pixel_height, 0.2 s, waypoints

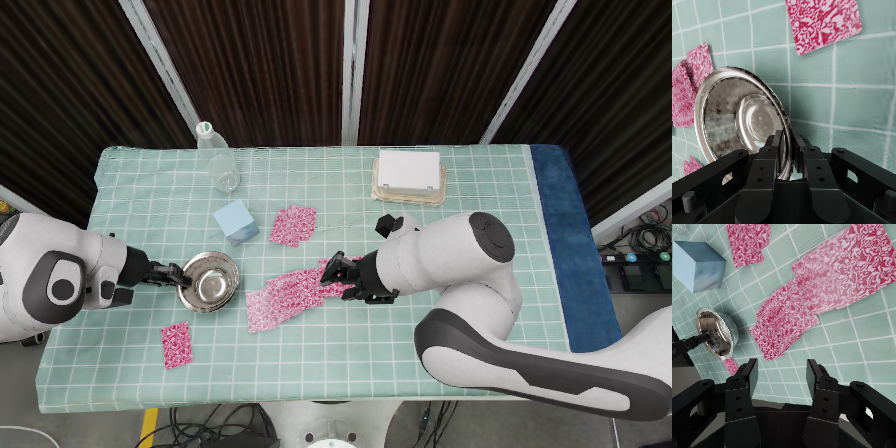R 5 731 188, -58 82 2, 75 54 -38, 44. L -330 849 230, 53 85 0, -85 53 1, 8. Camera 892, 0 92 39, 100 0 0

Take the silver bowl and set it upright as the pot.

R342287161505491499499 L182278073500501501492
